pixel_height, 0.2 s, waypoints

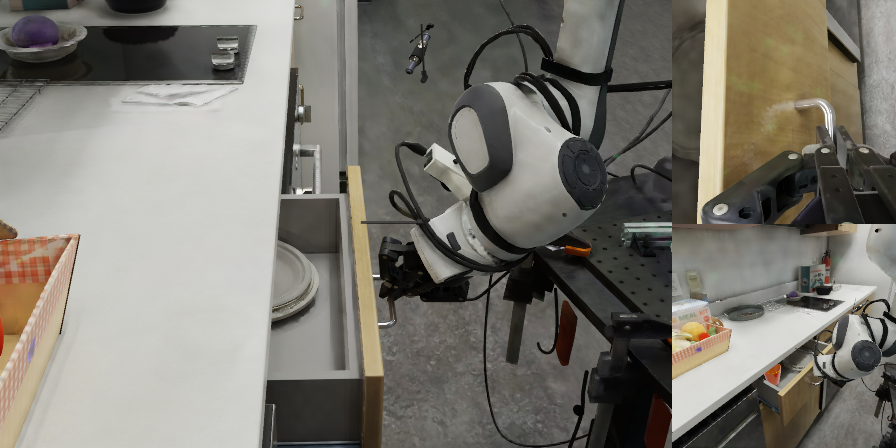R 71 624 871, -49 74 47, 84 55 1, 9. Camera 713, 0 52 86, 100 0 0

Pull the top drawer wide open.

R434291089501500500492
